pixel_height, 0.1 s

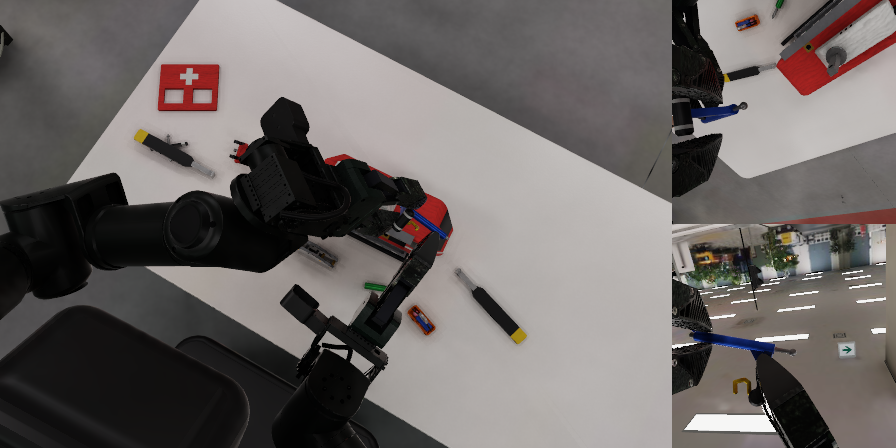R 139 878 216, 57 -37 74, -12 -92 -37, 11. L 99 839 245, 63 77 11, 67 -61 42, 28. Camera 1179, 0 97 26, 100 0 0

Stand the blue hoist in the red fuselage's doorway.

R435239302500500500489 L407206342502499500502
